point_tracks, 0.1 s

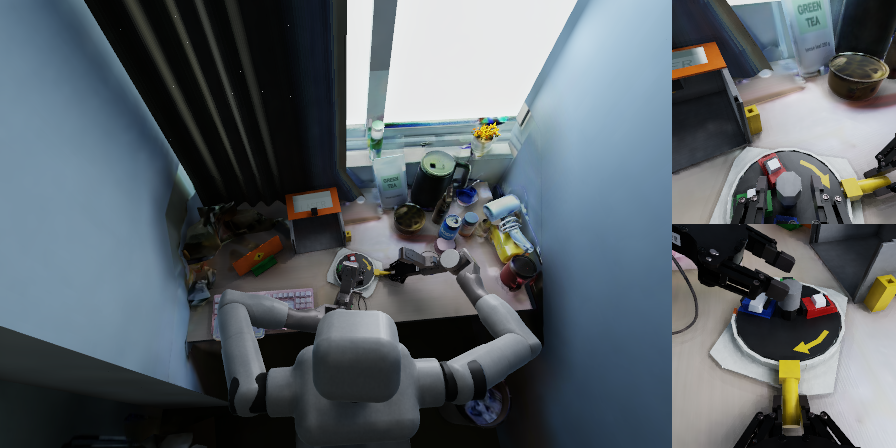R 189 183 1407, -79 23 56, 10 -86 49, 16. L 66 155 1356, 25 -58 78, 97 21 -15, 43. Camera 1335, -2 -50 -87
0: (416.5, 268.1, 1.339)
1: (386.8, 277.8, 1.398)
2: (387.1, 268.9, 1.416)
10: (346.9, 291.2, 1.263)
11: (363.0, 269.2, 1.351)
12: (346.0, 265.2, 1.361)

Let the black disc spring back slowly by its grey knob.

0: (416.4, 268.1, 1.340)
1: (386.8, 275.8, 1.402)
2: (387.0, 270.8, 1.412)
10: (347.9, 290.0, 1.282)
11: (363.4, 268.4, 1.371)
12: (346.3, 264.6, 1.380)
